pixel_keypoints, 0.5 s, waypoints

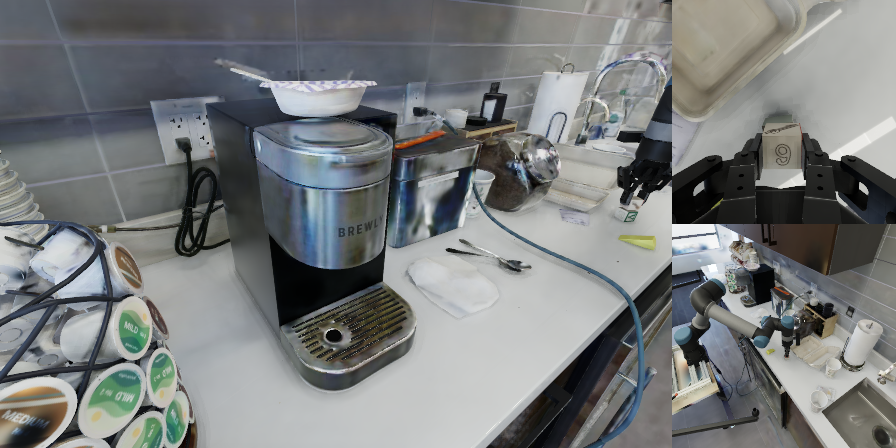R 779 -68 848, -1 87 48, 100 2 -2, 28. Camera 411, 0 -87 -48

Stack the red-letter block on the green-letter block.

R818395500782461501808461500
